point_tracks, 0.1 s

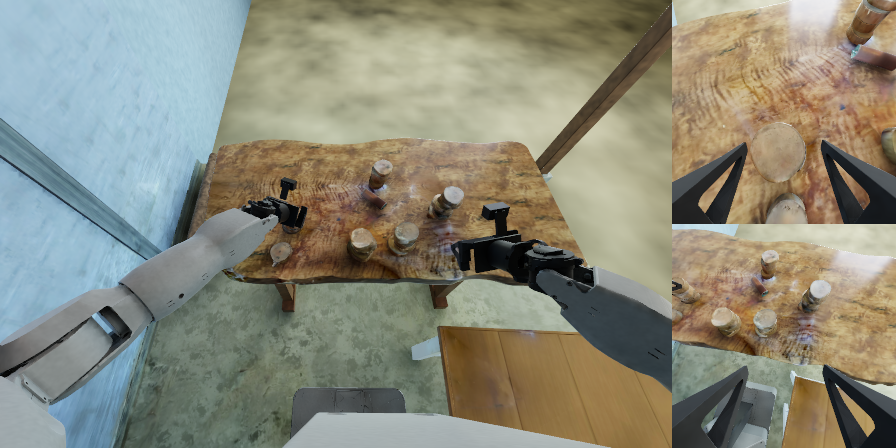R 325 49 653, -12 -13 98, 98 -16 10, 89. L -145 -44 910, 23 -11 97, 93 31 -19, 89. Head 0 58. Camera 849, 0 -53 -85
0: (510.1, 257.6, 0.535)
1: (451.0, 248.8, 0.648)
2: (494.0, 240.9, 0.658)
10: (276.3, 213.4, 0.794)
11: (307.3, 215.7, 0.900)
12: (277.7, 206.0, 0.920)
head: (0.000, 1.016)

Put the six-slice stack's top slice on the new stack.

0: (508.4, 245.1, 0.553)
1: (450.6, 239.5, 0.665)
2: (491.8, 230.7, 0.677)
10: (271.1, 213.7, 0.767)
11: (303.4, 215.9, 0.874)
12: (272.4, 206.3, 0.894)
